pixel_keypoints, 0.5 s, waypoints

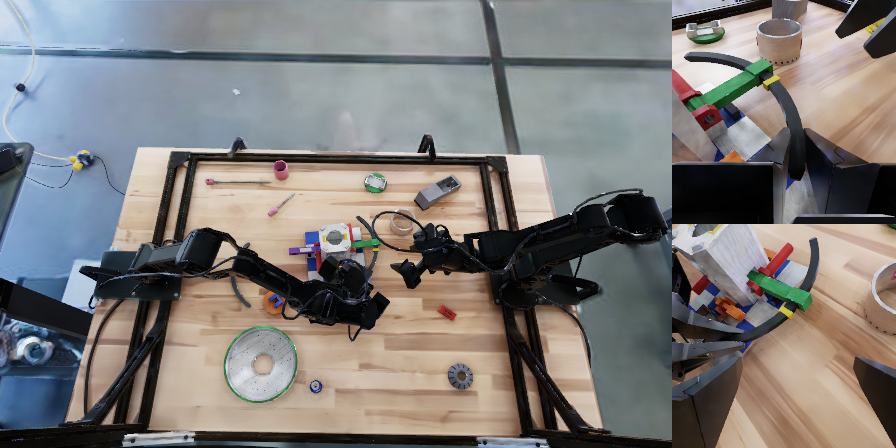R 171 84 1006, -63 3 77, 66 -49 56, 79. L 80 124 1029, 54 -41 74, 78 58 -25, 10. Camera 1024, 1 -42 -91

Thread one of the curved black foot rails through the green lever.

R608553500556567498580533502 L512609501537572504530565501
